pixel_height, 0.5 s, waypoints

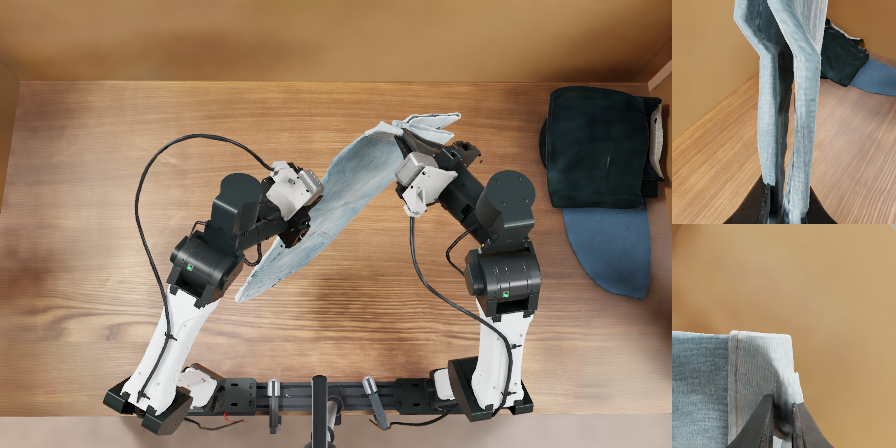R 107 776 344, -63 10 77, 52 -68 51, 10. L -16 937 314, 73 45 52, 58 0 -81, 11. Camera 1388, 1 96 27, 100 -1 0

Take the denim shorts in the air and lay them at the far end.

R405139613501500501490 L319194448498499501489
